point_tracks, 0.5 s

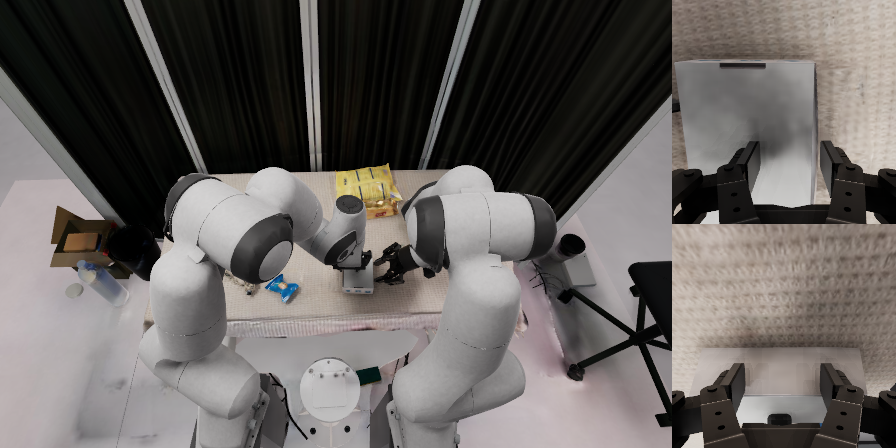R 137 151 1196, -69 40 60, -2 82 -57, 52. L 41 136 1184, 2 57 82, -100 0 3, 43. Camera 1108, 2 -57 -82
0: (408.9, 258.1, 1.124)
1: (378.3, 261.3, 1.217)
2: (379.3, 281.3, 1.176)
10: (349.2, 247.5, 1.085)
11: (339.1, 266.9, 1.185)
12: (358.9, 267.0, 1.183)

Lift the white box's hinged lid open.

0: (409.2, 258.1, 1.124)
1: (378.7, 261.2, 1.218)
2: (379.6, 281.3, 1.176)
10: (348.8, 247.7, 1.085)
11: (341.5, 267.0, 1.185)
12: (355.8, 267.1, 1.184)
